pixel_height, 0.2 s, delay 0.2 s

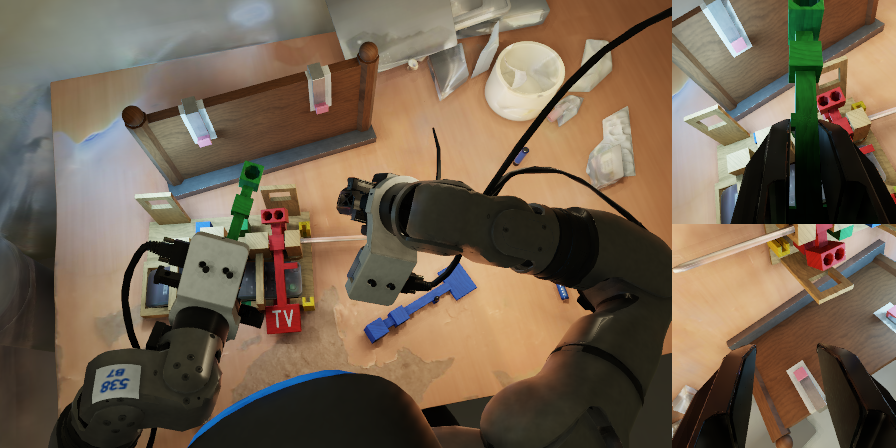R 24 514 210, -36 85 39, -90 -42 8, 33. L -116 516 161, 6 51 86, 95 23 -20, 14. Camera 687, 0 94 34, 100 0 0

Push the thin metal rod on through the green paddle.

R367202159475531510501 L230263135488471475486
